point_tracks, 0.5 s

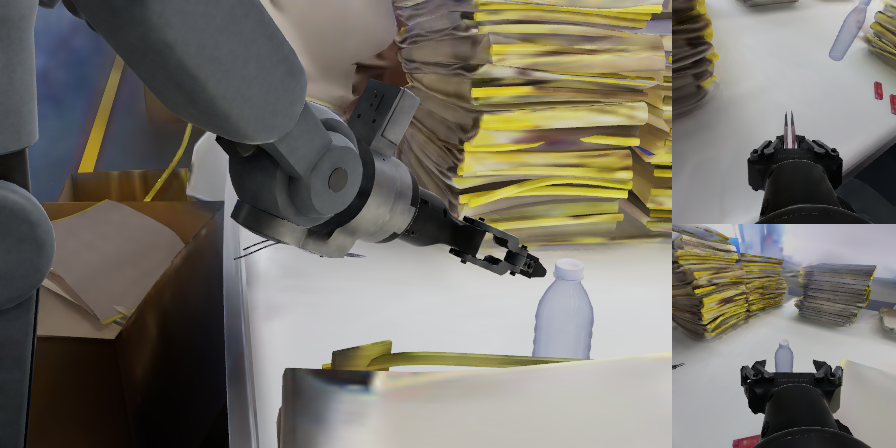R 164 31 933, 68 27 68, 62 29 -73, 89. L -18 33 1369, 52 86 2, -36 23 -90, 22. Camera 603, 0 -93 -37
0: (429.9, 222.4, 0.851)
1: (466.1, 238.7, 0.973)
2: (550.6, 274.5, 0.894)
10: (279.1, 174.1, 1.367)
11: (317.5, 251.0, 1.349)
12: (328.6, 243.3, 1.388)

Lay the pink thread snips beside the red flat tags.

0: (429.8, 222.7, 0.851)
1: (465.8, 238.8, 0.973)
2: (551.0, 274.9, 0.893)
10: (287.5, 211.5, 1.230)
11: (336.6, 293.1, 1.221)
12: (340.0, 289.6, 1.241)
